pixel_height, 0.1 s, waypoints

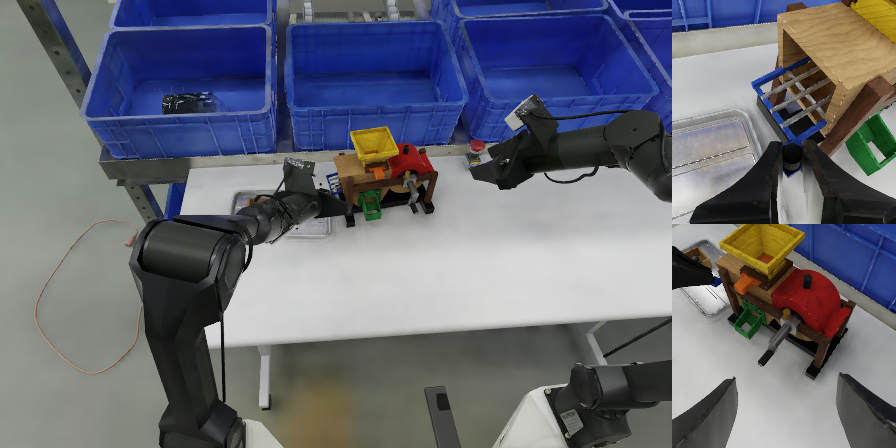R 264 482 526, -59 64 50, 65 0 76, 59. L -22 630 584, 39 54 75, 92 -17 -35, 11. Camera 733, 0 78 63, 100 0 0

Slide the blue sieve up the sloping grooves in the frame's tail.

R487162251500499499501 L333193106498498500489
